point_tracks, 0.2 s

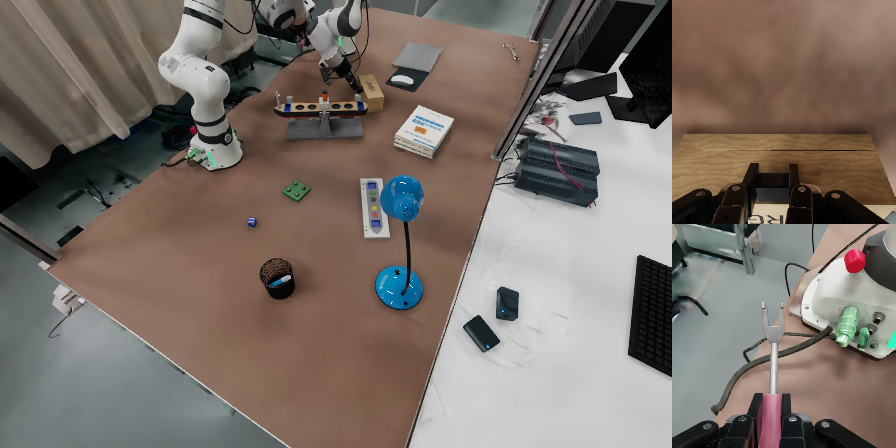R -165 -968 1574, 6 -6 100, 100 7 -6, 18. L 106 -636 1430, 57 39 73, -19 -80 57, 27. Camera 849, -1 -59 -81
0: (299.9, 23.4, 1.454)
1: (300.5, 37.2, 1.575)
2: (307.7, 37.5, 1.573)
10: (344.5, 69.8, 1.343)
11: (357.3, 86.3, 1.444)
12: (359.6, 91.8, 1.417)

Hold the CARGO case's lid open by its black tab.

0: (301.7, 24.1, 1.444)
1: (303.7, 38.5, 1.564)
2: (307.6, 38.8, 1.563)
10: (347.9, 65.7, 1.332)
11: (359.2, 85.7, 1.428)
12: (360.2, 88.0, 1.417)
